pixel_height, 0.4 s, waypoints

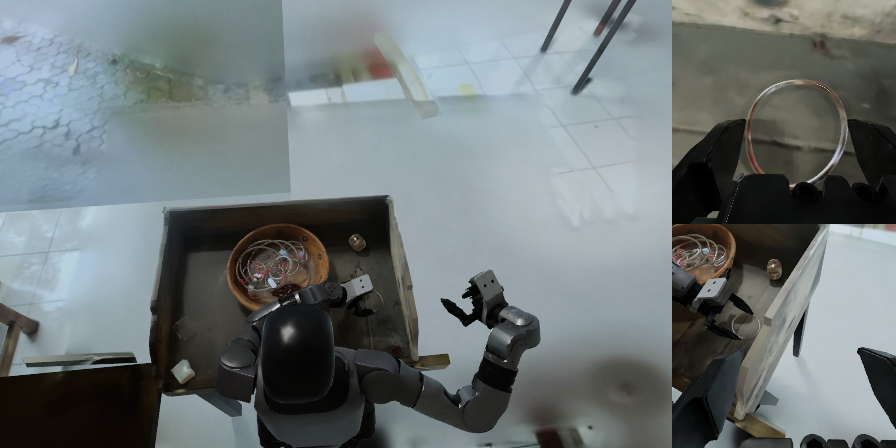R 290 831 359, -43 60 68, 85 3 52, 81. L 106 1058 431, 73 67 14, 20 -1 -98, 69. Camera 1068, 1 84 55, 100 -1 0

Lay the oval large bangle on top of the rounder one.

R459292237500500500500 L335309099490503463490
